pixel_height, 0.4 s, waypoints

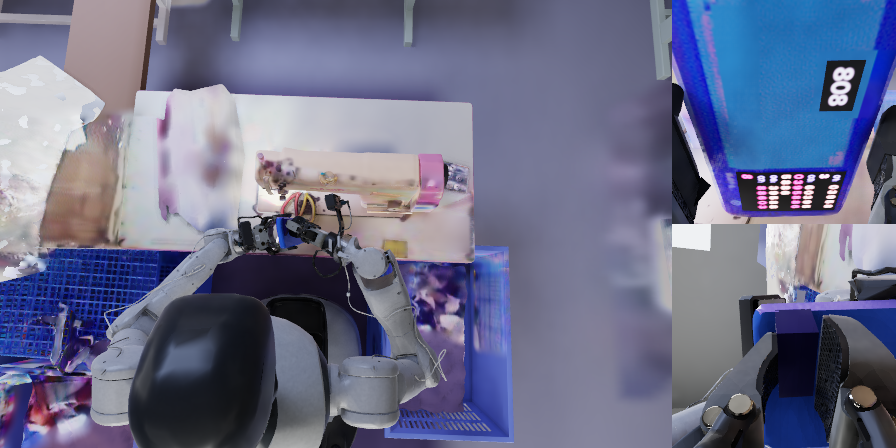R -122 1003 143, -88 20 43, 27 96 11, 19. L -127 1078 132, 95 -28 16, 19 10 -98, 82. Camera 1245, 0 99 14, 100 0 0

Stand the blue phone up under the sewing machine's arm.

R291224242500500501527 L292232166500500500473
